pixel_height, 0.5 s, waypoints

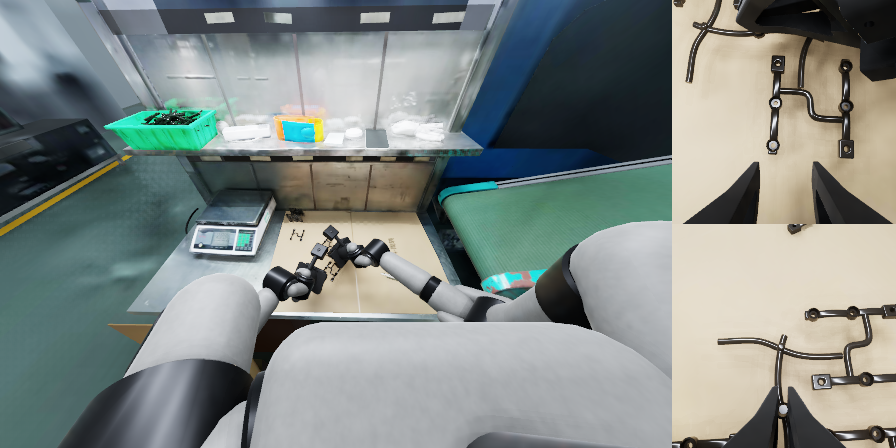R -28 607 440, -60 68 42, 58 0 81, 5. L -63 599 341, 30 79 53, 87 0 -49, 29. Base. Camera 661, -1 71 71, 100 1 0

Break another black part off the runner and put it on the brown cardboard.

R330254054500500500495 L321274049500503499501 B500500500
